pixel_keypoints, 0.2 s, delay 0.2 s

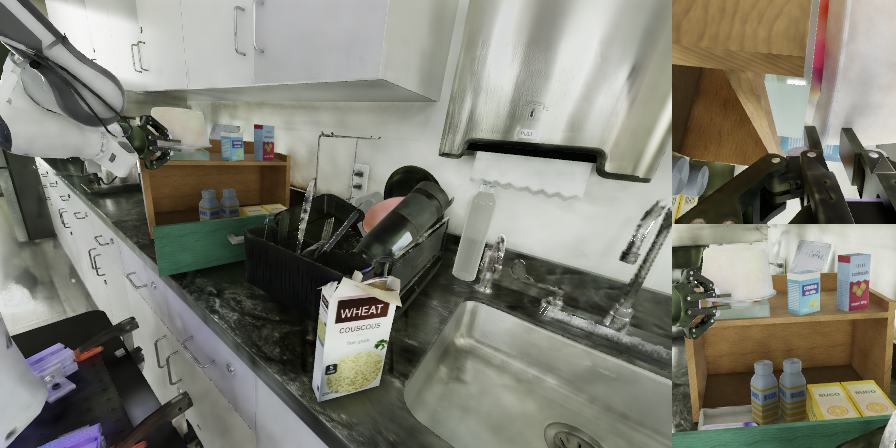R -451 -219 749, 26 -19 95, 4 -98 -21, 20. Camera 352, 9 -94 -32

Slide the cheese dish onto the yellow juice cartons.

R298377502341392500339375503
